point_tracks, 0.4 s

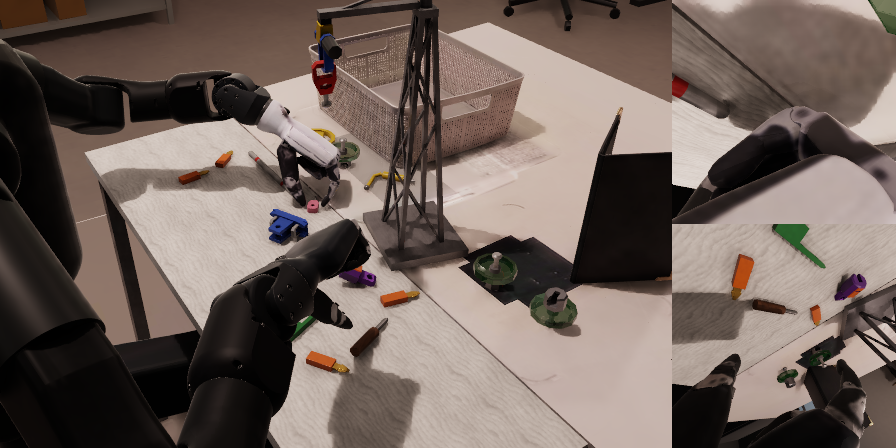R 9 78 873, 50 48 72, -5 -82 58, 86, tips 6 72 173, 7 173 175, -12 101 122, -23 102 121, -37 101 123. L -37 -36 1213, -4 100 -4, 100 3 -7, 25, tips 29 108 163, 31 158 167, 30 111 106, 50 114 101, 65 118 97. Camera 683, -1 -82 -58
0: (289.5, 242.5, 0.786)
1: (345.9, 328.3, 0.842)
2: (341.4, 251.6, 0.904)
3: (0.006, 0.072, 0.173)
4: (0.007, 0.173, 0.175)
5: (-0.012, 0.101, 0.122)
6: (-0.023, 0.102, 0.121)
7: (-0.037, 0.101, 0.123)
10: (316.5, 131.1, 1.218)
11: (327.1, 202.7, 1.211)
12: (300.4, 201.9, 1.214)
13: (0.029, 0.108, 0.163)
14: (0.031, 0.158, 0.167)
15: (0.030, 0.111, 0.106)
16: (0.050, 0.114, 0.101)
17: (0.065, 0.118, 0.097)

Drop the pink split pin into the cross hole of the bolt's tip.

0: (289.4, 242.5, 0.786)
1: (346.0, 330.9, 0.841)
2: (341.1, 249.5, 0.906)
10: (316.2, 135.6, 1.218)
11: (320.6, 207.1, 1.212)
12: (305.4, 206.5, 1.214)
13: (0.029, 0.112, 0.162)
14: (0.031, 0.154, 0.166)
